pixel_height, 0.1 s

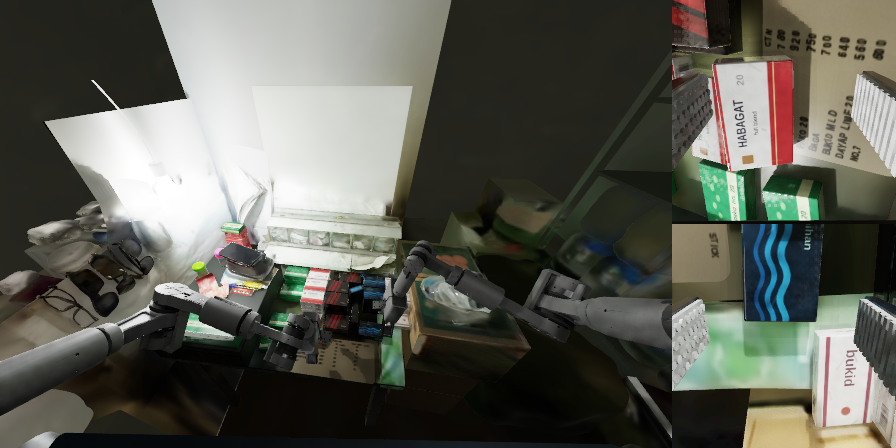R 157 721 409, -12 99 9, 15 -7 99, 70. L -67 730 357, 4 94 34, -7 35 -94, 69. Base. Camera 804, 0 58 81, 100 0 0

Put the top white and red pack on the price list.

R382323083500500500499 L316338075503500500501 B500500500
